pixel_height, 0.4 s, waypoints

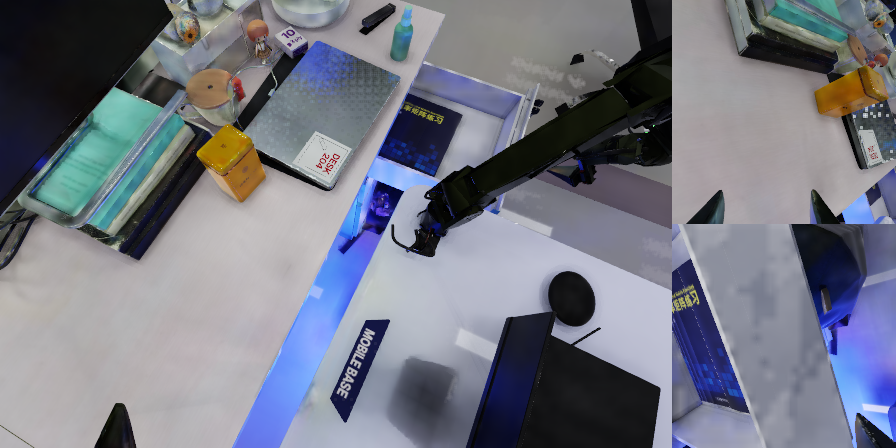R 486 648 416, -44 78 45, 54 63 -56, 87. L -257 430 -86, -23 44 87, 53 -70 49, 41. Camera 823, 0 94 35, 100 0 0

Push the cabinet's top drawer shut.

R544166135498498500501 L113423394500500500499
